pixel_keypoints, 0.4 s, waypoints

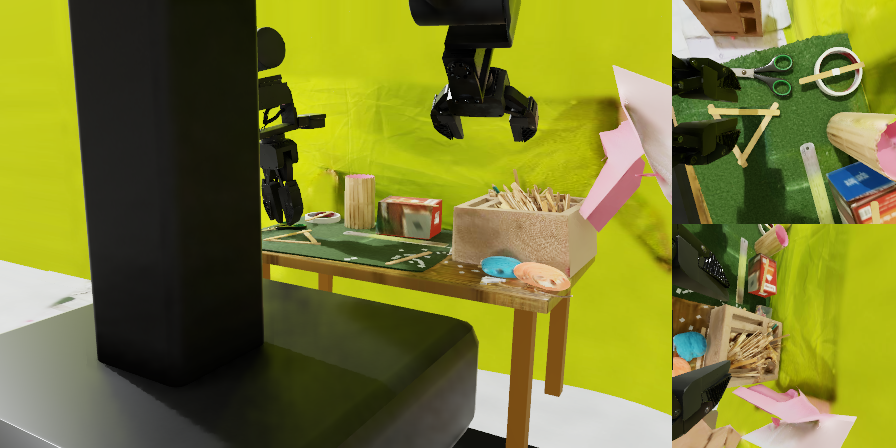R 251 -135 1059, 32 41 85, 91 10 -39, 82. L -106 -12 1328, 11 94 32, 69 16 -71, 22. Camera 310, 0 -98 -21

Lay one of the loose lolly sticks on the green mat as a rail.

L442428503455514505444509502
